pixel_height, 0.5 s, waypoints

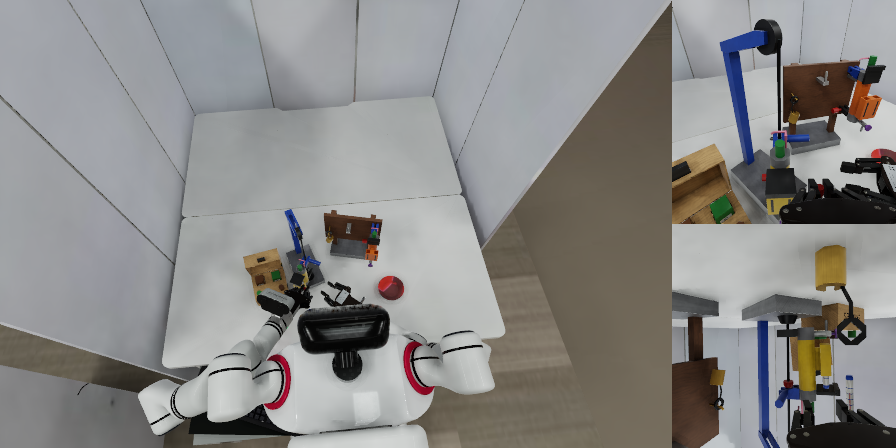R -51 1178 421, -82 0 57, -57 0 -82, 32. L -124 1137 408, 33 55 77, 92 0 -40, 10. Camera 1326, -2 87 50, 100 2 0

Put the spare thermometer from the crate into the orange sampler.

R328289150500500500499 L316283203500515501490
